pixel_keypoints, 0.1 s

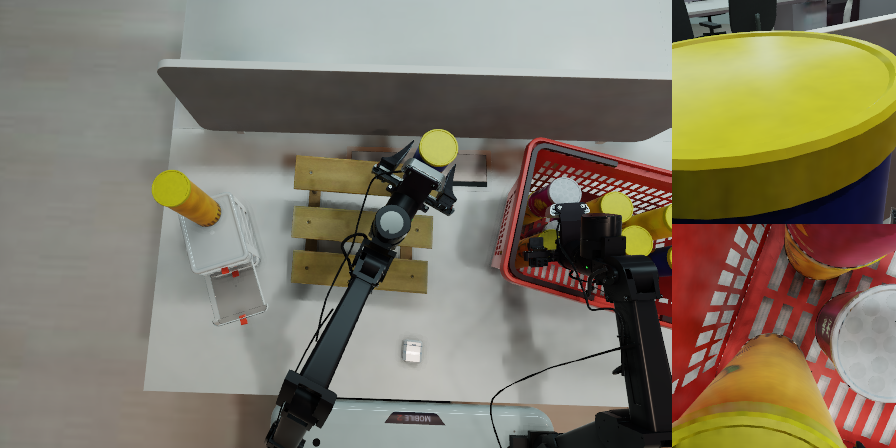R 459 47 892, -2 -14 99, 100 -6 1, 67. L 184 -127 797, 52 -83 20, 86 51 -10, 87. Camera 1079, -1 -19 -98

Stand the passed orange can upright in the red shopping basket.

R743551500699533500721531500 L564479505619425506569382507
